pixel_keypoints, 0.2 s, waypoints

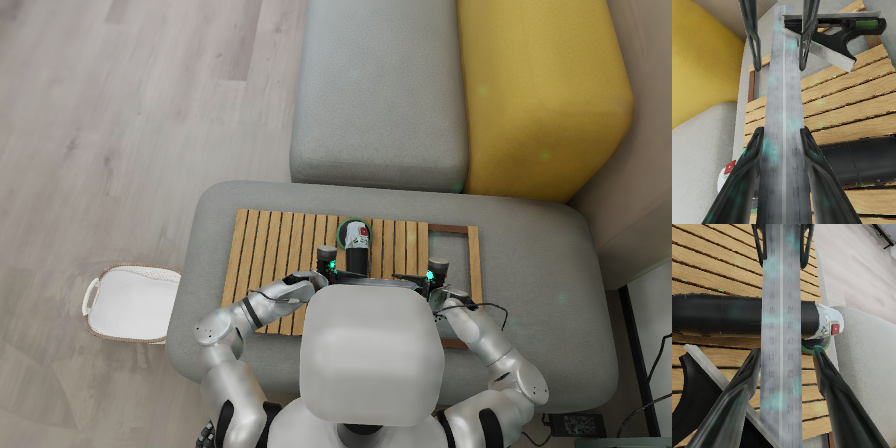R 132 133 989, -76 -20 62, 11 -98 -19, 34. L 53 130 982, 87 1 49, -11 98 17, 25. Camera 1125, 2 -44 -90

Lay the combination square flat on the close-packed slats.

R611619493560608494563577495 L475593499524594496525581501
